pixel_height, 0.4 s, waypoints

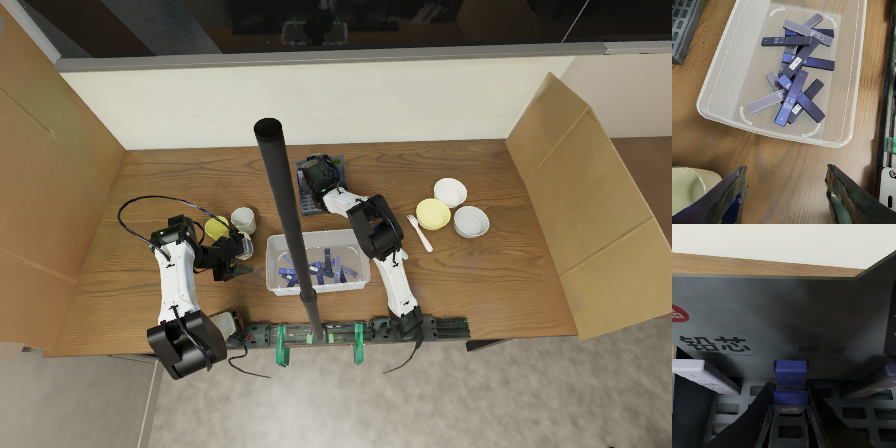R -74 920 701, -14 58 80, 99 0 17, 18. L -251 826 330, 64 74 20, 31 -1 -95, 50. Camera 1007, 0 88 48, 100 0 0

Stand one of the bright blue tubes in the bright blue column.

R315175089503502501486 L247262181500500500501
